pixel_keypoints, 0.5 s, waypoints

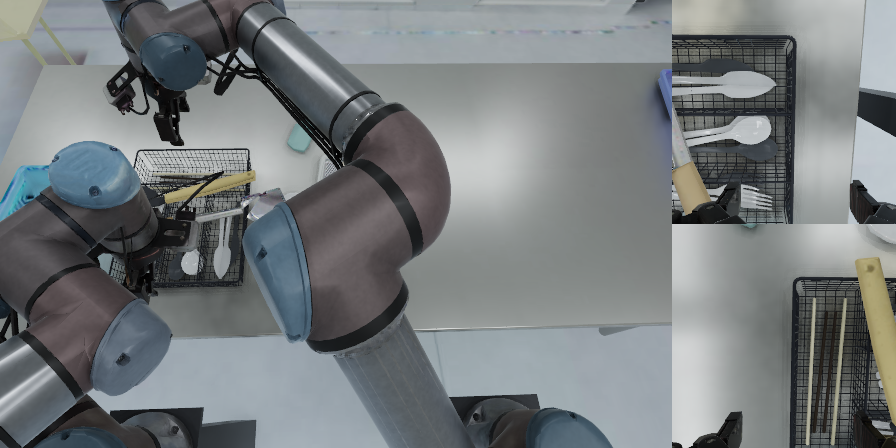R -328 -204 796, -11 45 89, 3 89 -45, 88. L -321 81 665, -21 44 87, 3 90 -44, 87. Camera 764, 2 -44 -90

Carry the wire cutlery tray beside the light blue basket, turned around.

done
